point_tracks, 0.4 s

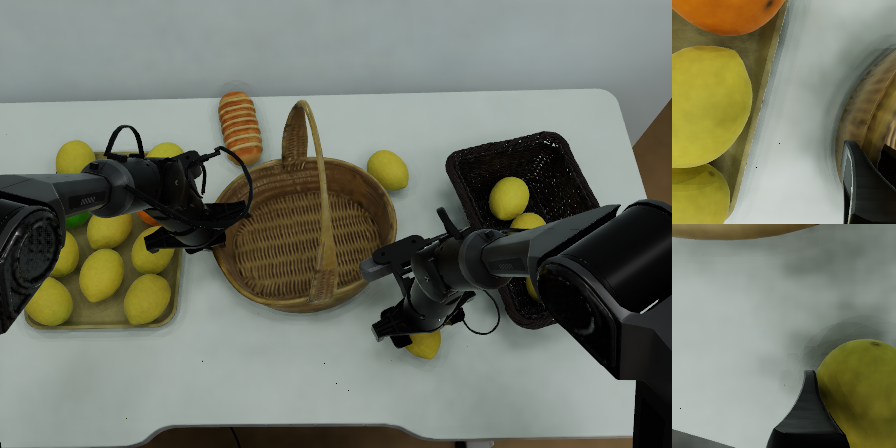R 115 150 848, -1 49 87, 91 -36 21, 54. L -177 24 871, 14 30 94, 94 -35 -3, 7. Camera 849, 2 -47 -88
0: (428.9, 296.8, 0.743)
1: (393.7, 339.5, 0.840)
2: (439.4, 319.1, 0.855)
10: (183.8, 214.8, 0.757)
11: (223.5, 237.3, 0.870)
12: (206.2, 243.7, 0.871)

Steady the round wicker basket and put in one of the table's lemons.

0: (442.1, 209.3, 0.704)
1: (395.3, 269.4, 0.788)
2: (429.6, 252.4, 0.814)
10: (183.7, 214.8, 0.757)
11: (221.7, 238.0, 0.870)
12: (207.9, 243.1, 0.871)
